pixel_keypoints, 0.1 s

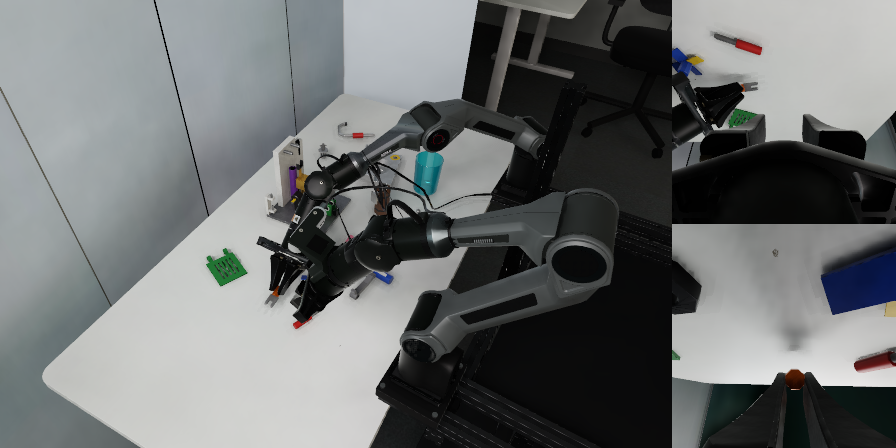R -119 130 1048, -39 92 1, 86 36 -36, 13. L -55 119 856, -52 42 74, -45 61 -66, 33. Camera 851, 0 -73 -69

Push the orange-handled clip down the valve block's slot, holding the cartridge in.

R466487490439562494448569502 L501552508456603511473566511
